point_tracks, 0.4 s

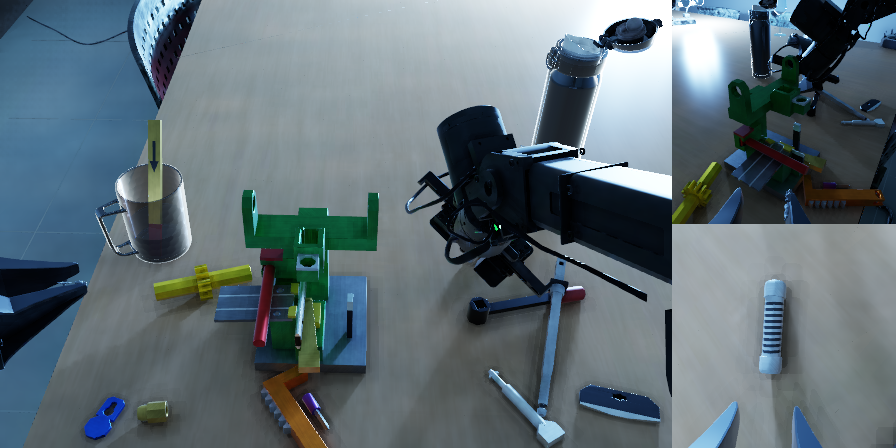R 161 28 804, 11 23 97, 66 71 -24, 25. L -217 47 564, 85 -24 46, 51 60 -62, 21. Camera 600, 0 -76 -65
0: (486.4, 224.2, 0.688)
1: (462.7, 234.0, 0.809)
2: (490.5, 262.2, 0.798)
10: (-104.8, 329.4, 0.509)
11: (72.7, 299.4, 0.551)
12: (59.2, 266.4, 0.577)

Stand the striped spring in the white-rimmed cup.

0: (481.9, 229.0, 0.711)
1: (459.7, 237.8, 0.833)
2: (486.3, 264.9, 0.822)
10: (-105.0, 329.2, 0.509)
11: (72.4, 298.9, 0.551)
12: (59.2, 266.6, 0.576)
